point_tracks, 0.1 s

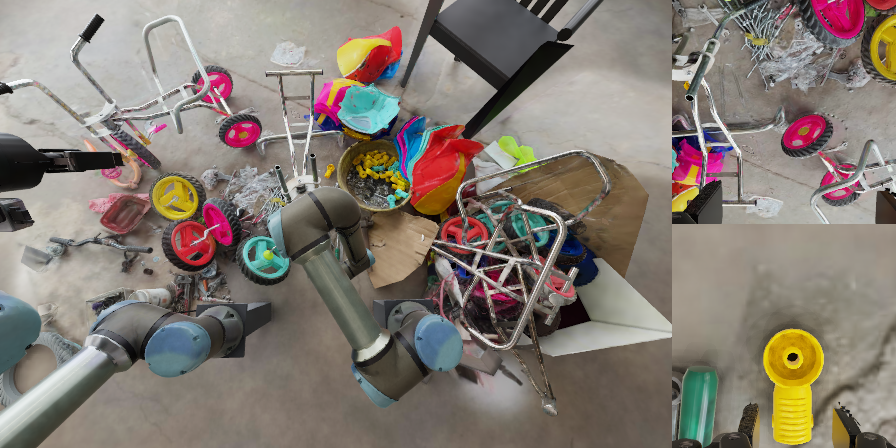R -67 200 1212, -1 24 97, -100 8 -3, 45. L -442 -118 437, -3 -28 96, -100 1 -3, 88. Camera 1290, 1 -23 -97
0: (321.7, 261.4, 1.095)
1: (329.3, 262.8, 1.212)
2: (316.5, 263.9, 1.211)
10: (11.3, 161.6, 0.322)
11: (64.4, 159.6, 0.435)
12: (124.8, 159.3, 0.438)

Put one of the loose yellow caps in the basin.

0: (322.0, 261.6, 1.106)
1: (329.5, 262.9, 1.223)
2: (316.8, 264.0, 1.221)
